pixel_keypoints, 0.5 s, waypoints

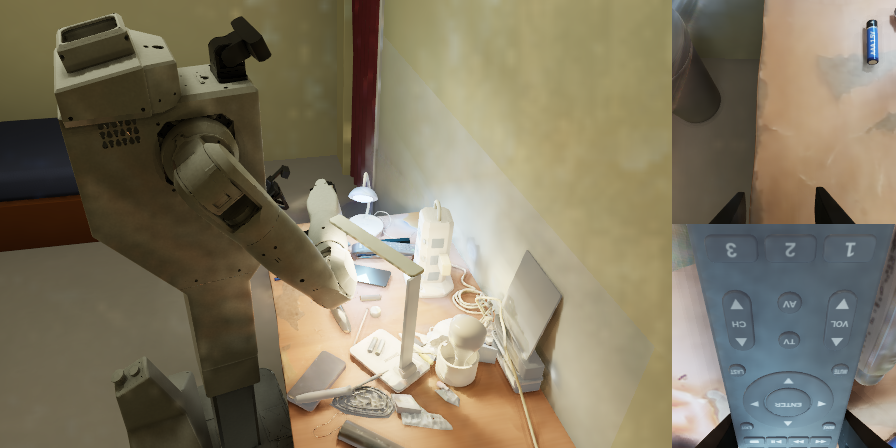R -5 66 1890, 15 76 64, -56 -46 68, 45. L -173 -65 1937, 65 53 54, 21 55 -81, 31. Camera 1141, 0 -83 -56

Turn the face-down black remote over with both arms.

R493487498505537496492520501 L424441500451479498448464502
